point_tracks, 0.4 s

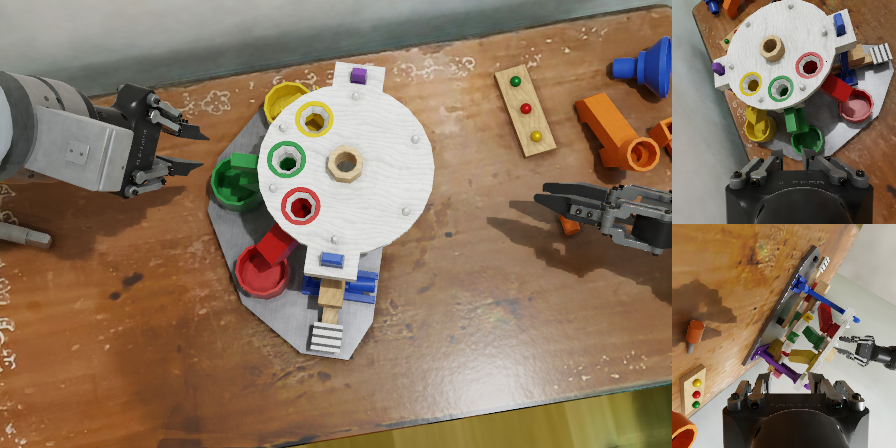R 204 -29 767, -90 -26 35, -42 26 -87, 44. L -130 -69 761, 41 -1 91, -26 96 13, 22. Camera 864, -2 -23 -97
0: (683.6, 226.3, 0.725)
1: (556.7, 186.7, 0.795)
2: (544.5, 201.9, 0.739)
10: (114.5, 139.7, 0.651)
11: (192.8, 172.0, 0.763)
12: (203.7, 128.5, 0.758)

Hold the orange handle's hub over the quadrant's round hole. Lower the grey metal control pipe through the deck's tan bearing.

0: (715.1, 246.6, 0.726)
1: (588.9, 207.6, 0.805)
2: (579.6, 202.8, 0.746)
10: (118.5, 173.1, 0.646)
11: (179.6, 177.1, 0.765)
12: (195.9, 137.9, 0.753)
